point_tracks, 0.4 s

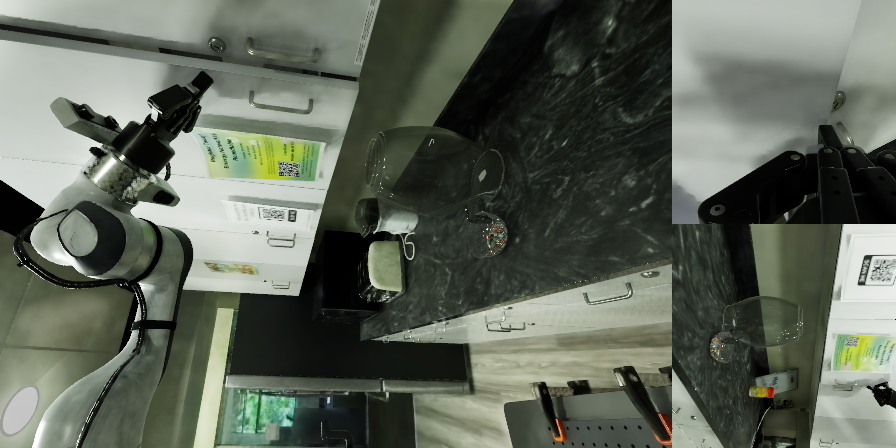R -209 -226 512, 64 -77 4, 14 6 -99, 0. Camera 552, -99 -9 -13
0: (153.2, 138.8, 0.507)
1: (205.1, 83.5, 0.522)
2: (201.8, 78.8, 0.502)

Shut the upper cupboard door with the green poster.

0: (165.7, 134.7, 0.535)
1: (215.4, 83.1, 0.551)
2: (212.5, 78.4, 0.531)
